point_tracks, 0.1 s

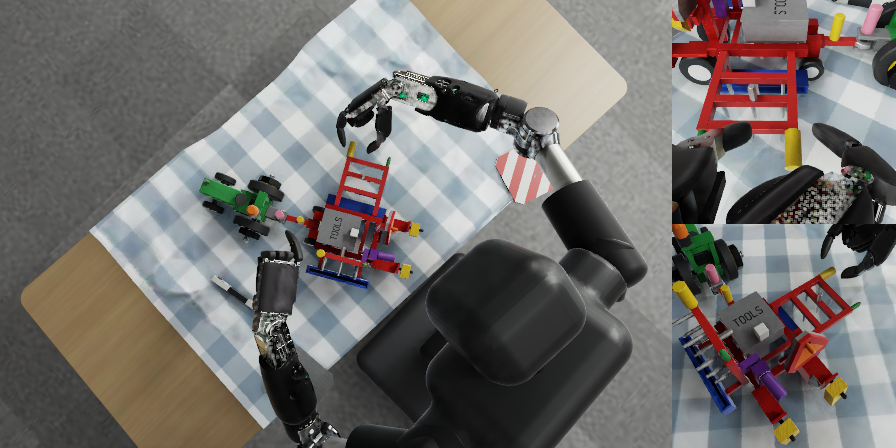R 43 -167 1030, -21 86 47, -97 -25 2, 46, tips 16 15 146, -2 84 141, -2 40 81, -17 39 79, -33 39 78. L -109 44 895, -11 -61 79, 63 -66 -42, 67, tips 8 5 147, 23 95 138, 14 40 79, 28 40 75, 44 41 72. Camera 1104, 0 -10 -99
0: (369.8, 90.6, 0.974)
1: (370.8, 149.8, 1.029)
2: (341.1, 142.1, 1.031)
3: (0.016, 0.015, 0.146)
4: (-0.002, 0.084, 0.141)
5: (-0.002, 0.040, 0.081)
6: (-0.017, 0.039, 0.079)
7: (-0.033, 0.039, 0.078)
10: (279.0, 294.0, 0.801)
11: (291.5, 232.2, 0.877)
12: (264.4, 262.0, 0.913)
13: (0.008, 0.005, 0.147)
14: (0.023, 0.095, 0.138)
15: (0.014, 0.040, 0.079)
16: (0.028, 0.040, 0.075)
17: (0.044, 0.041, 0.072)

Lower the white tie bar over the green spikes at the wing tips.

0: (369.9, 90.7, 0.974)
1: (370.2, 149.6, 1.030)
2: (341.8, 142.3, 1.031)
3: (0.016, 0.014, 0.146)
10: (277.1, 294.7, 0.827)
11: (283.7, 238.0, 0.912)
12: (257.2, 267.6, 0.937)
13: (0.008, 0.006, 0.147)
